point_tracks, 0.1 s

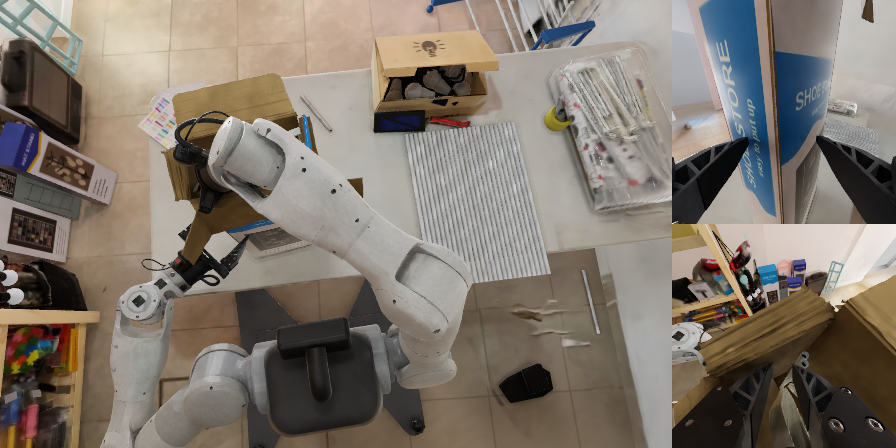R -250 -83 798, -54 6 84, 26 -94 23, 22. L -249 11 987, 67 -66 34, 73 66 -15, 80. Camera 1325, 0 -23 -97
0: (226.7, 170.9, 0.697)
1: (203.2, 191.3, 0.793)
2: (210.4, 171.4, 0.802)
10: (192.6, 263.6, 0.947)
11: (246.6, 242.7, 0.980)
12: (217.7, 215.1, 0.995)

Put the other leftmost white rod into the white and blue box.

0: (228.4, 165.5, 0.677)
1: (203.6, 187.3, 0.772)
2: (211.0, 166.9, 0.782)
